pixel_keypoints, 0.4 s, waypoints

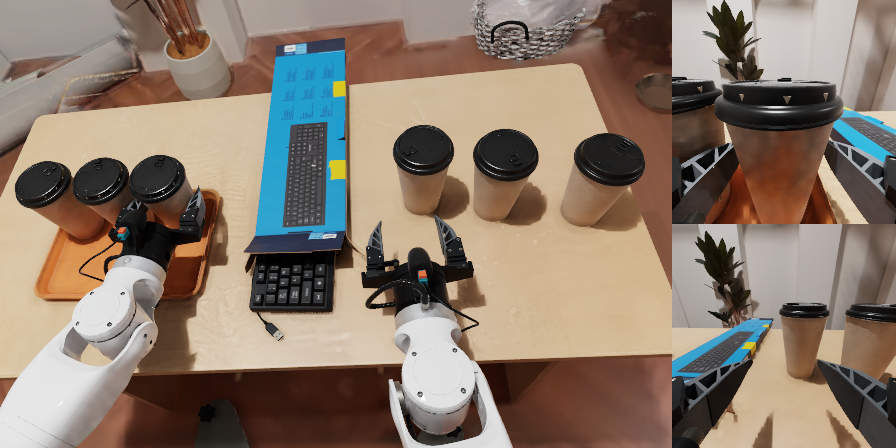R 108 6 710, -3 -75 66, 99 -11 -8, 82. L -278 -51 810, 8 -77 63, 99 -1 -14, 81. Camera 703, -13 -52 -84

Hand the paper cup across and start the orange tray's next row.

R574607550546504544615511529 L310563475364474476304475477
